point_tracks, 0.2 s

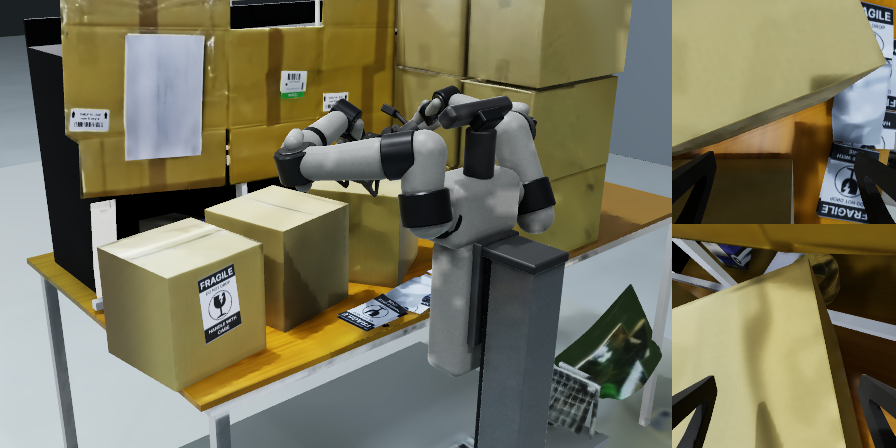R 125 -197 2240, -79 55 28, 36 5 93, 90. L 61 -91 1999, 28 67 69, 78 27 -57, 89. Camera 885, 0 -94 -34
0: (414.9, 129.6, 2.207)
1: (374.1, 151.7, 2.189)
2: (386.3, 157.0, 2.291)
10: (347.6, 153.3, 1.916)
11: (377.7, 193.3, 1.968)
12: (343.4, 182.9, 2.030)

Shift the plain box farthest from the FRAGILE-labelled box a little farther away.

0: (414.4, 140.7, 2.220)
1: (374.3, 162.9, 2.200)
2: (386.1, 168.8, 2.301)
10: (346.7, 166.4, 1.929)
11: (376.8, 206.0, 1.979)
12: (342.3, 195.8, 2.041)
